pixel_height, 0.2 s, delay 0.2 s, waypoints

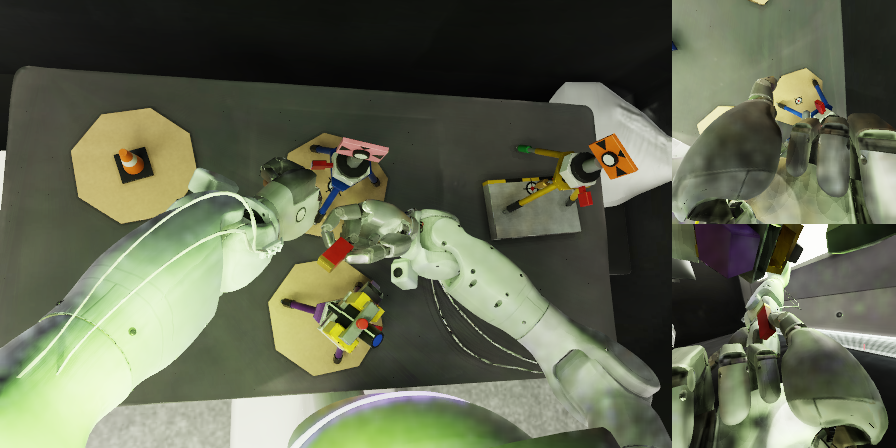R 125 615 66, -67 -49 -56, 74 -34 -58, 22, tips -49 -75 197, -47 -105 196, -29 -73 101, -9 -77 96, 11 -85 87. L 38 674 163, -16 82 56, 94 -6 34, 67, tips -54 58 199, -53 137 198, -23 80 98, -2 81 92, 15 86 84. Camera 857, 19 97 16, 98 -19 0

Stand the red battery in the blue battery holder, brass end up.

R335253241493499503487 L277189183500501501502t500501500i500500500r500500500
